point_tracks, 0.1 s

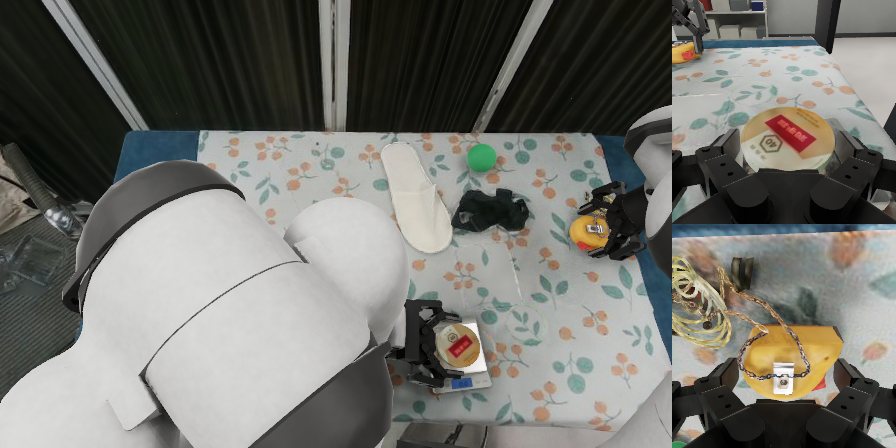R 509 18 919, -36 39 85, 1 91 -41, 85. L 217 219 812, 91 22 34, -7 91 -40, 85. Camera 864, 2 -40 -92
0: (643.5, 208.0, 0.817)
1: (581.9, 209.5, 0.940)
2: (594.4, 257.1, 0.898)
10: (399.2, 337.3, 0.771)
11: (458.5, 377.4, 0.791)
12: (456.6, 317.3, 0.833)

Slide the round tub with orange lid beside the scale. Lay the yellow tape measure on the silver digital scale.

0: (644.3, 207.6, 0.814)
1: (582.3, 208.7, 0.937)
2: (594.8, 256.8, 0.895)
10: (399.1, 337.1, 0.773)
11: (458.1, 377.0, 0.793)
12: (456.1, 317.1, 0.835)
